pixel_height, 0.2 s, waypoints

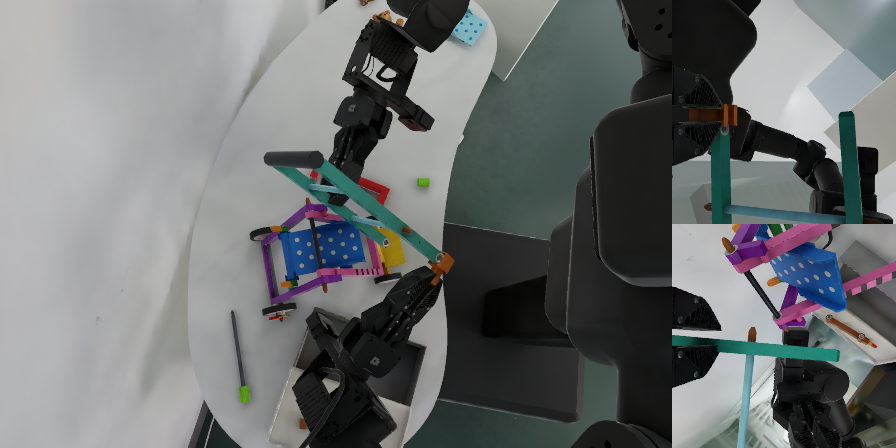R -2 652 201, -36 21 -91, 55 -74 -39, 14. L 133 639 76, 65 -20 73, -64 -66 40, 13. Camera 963, 0 97 24, 100 0 0

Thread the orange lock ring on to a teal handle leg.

R344204309499496498486 L413268350502498499487
